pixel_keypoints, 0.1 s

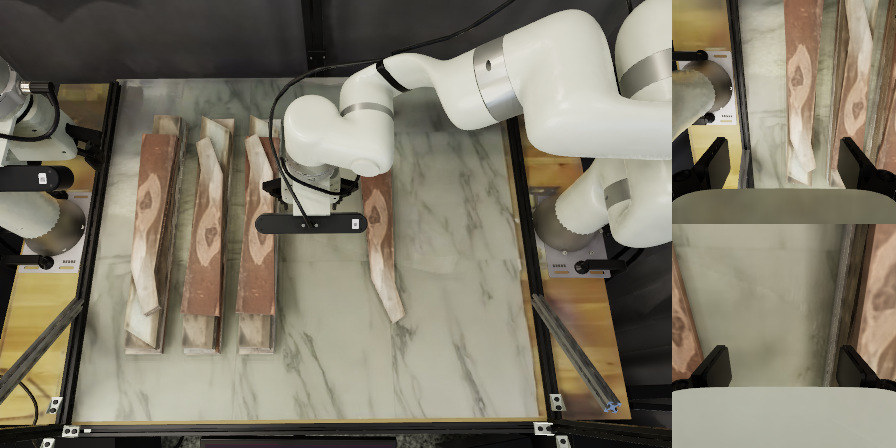R -49 -41 921, -6 34 94, -100 1 -7, 84. L -407 -93 734, 0 34 94, 100 -1 0, 88. Camera 954, -1 -34 -94

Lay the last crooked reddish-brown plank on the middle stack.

R516431503541470501485473504 L187346500272410500200410500
